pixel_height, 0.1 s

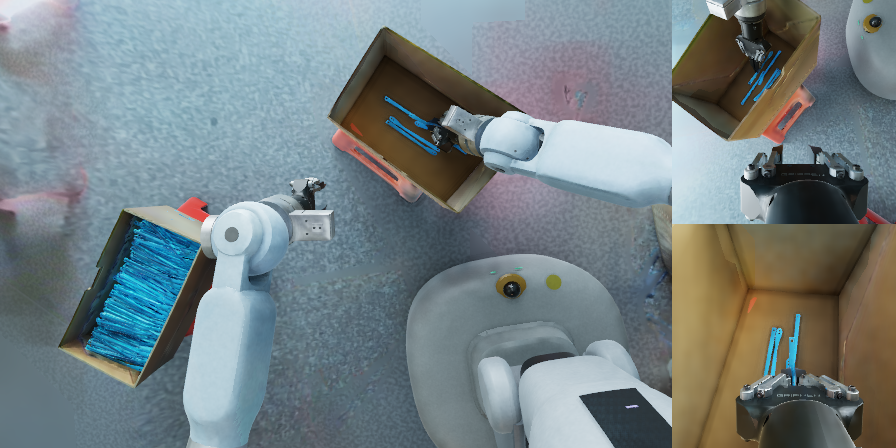R 97 1144 101, -38 90 19, 45 0 89, 6. L -111 909 -45, 20 97 14, 4 14 -99, 36. Camera 1515, -10 99 -11, 100 10 0

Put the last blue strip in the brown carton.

R428125366500500500494 L323195606500500500501
